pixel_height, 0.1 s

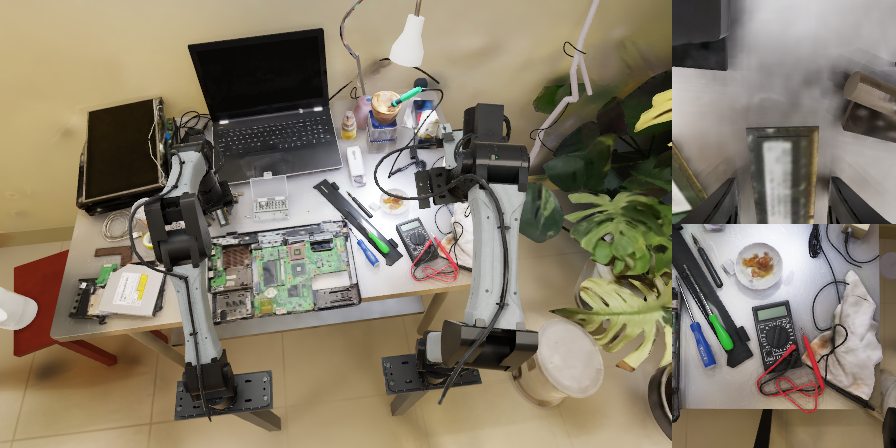R 199 655 462, -5 89 46, 99 -1 13, 98. L -345 958 607, 1 100 -1, 92 0 40, 43. Camera 972, -2 86 51, 100 2 0

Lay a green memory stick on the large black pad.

R447190318500500500500 L221215011499499500499
